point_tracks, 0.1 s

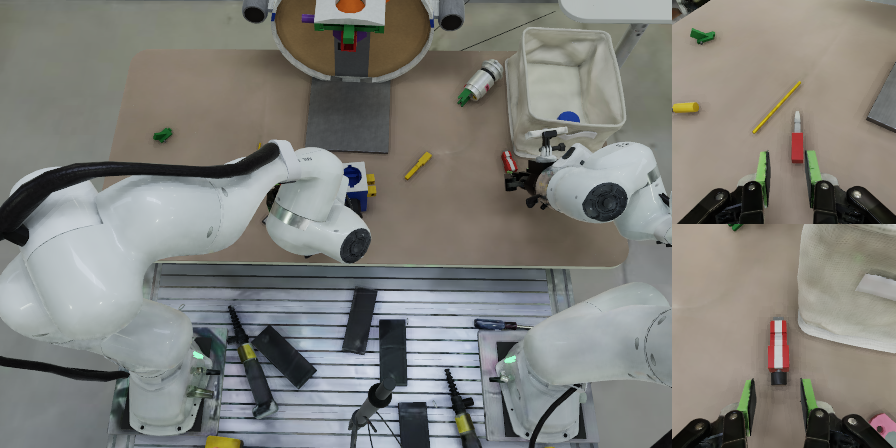R 414 -112 1275, -10 -25 96, 99 -15 6, 40. L -119 -94 1256, -46 -39 80, 85 -45 27, 32. Camera 1165, -1 -42 -91
0: (544.4, 183.6, 1.159)
1: (507.2, 176.2, 1.273)
2: (533.0, 172.2, 1.277)
10: (304.5, 201.1, 1.160)
11: (292.6, 176.4, 1.263)
12: (271.8, 186.6, 1.249)

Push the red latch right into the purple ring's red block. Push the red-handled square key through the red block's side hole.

0: (544.1, 183.6, 1.160)
1: (506.9, 176.3, 1.274)
2: (532.9, 172.4, 1.278)
10: (304.9, 202.5, 1.166)
11: (294.8, 178.2, 1.271)
12: (274.2, 188.2, 1.258)
